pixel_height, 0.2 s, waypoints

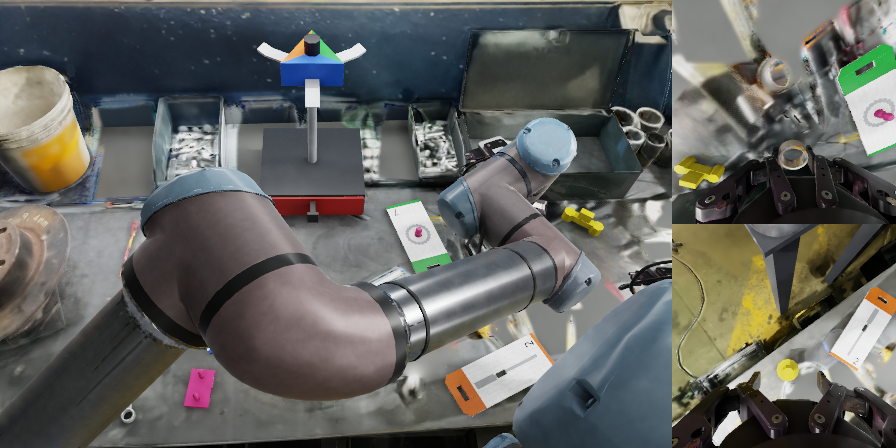R 473 786 319, -1 100 0, -85 0 52, 87. L 317 821 626, 7 94 33, -98 0 21, 46. Camera 847, 3 81 59, 100 -3 0

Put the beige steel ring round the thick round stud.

R638370061500500500501 L497210046499487500469
